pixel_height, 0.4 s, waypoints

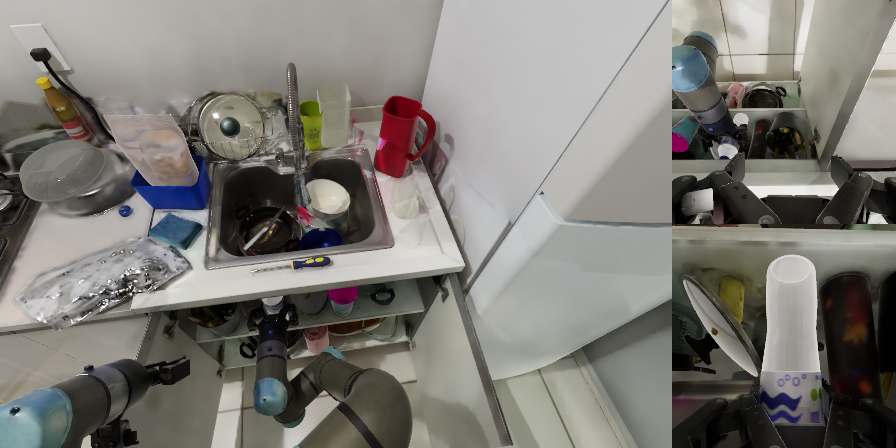R -188 955 415, -13 34 93, -99 0 -14, 60. L -339 684 166, -4 89 45, -99 0 -11, 88. Camera 1106, 0 81 59, 100 0 0

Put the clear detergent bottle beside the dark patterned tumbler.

R274299149504500500461
